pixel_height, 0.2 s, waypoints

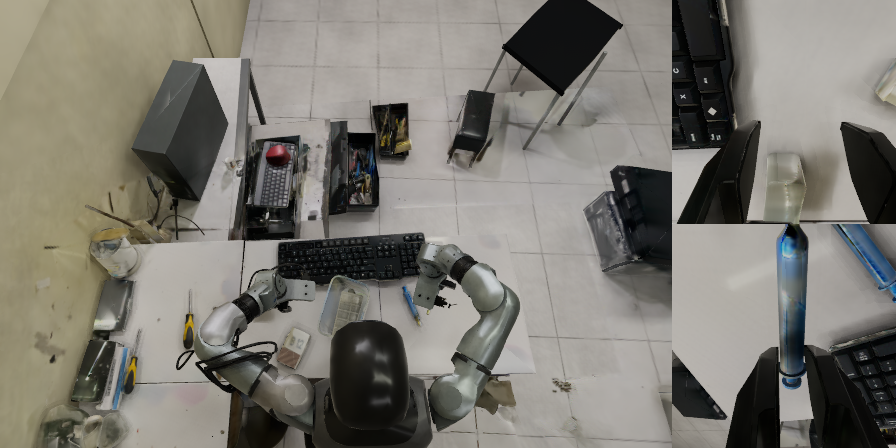R 243 987 262, 28 95 -13, -85 30 43, 13. L -145 1031 236, 14 99 -1, -2 -1 -100, 47. Camera 1096, -2 91 40, 100 2 0

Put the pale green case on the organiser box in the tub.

R438285110500500500487 L289300065500500500499
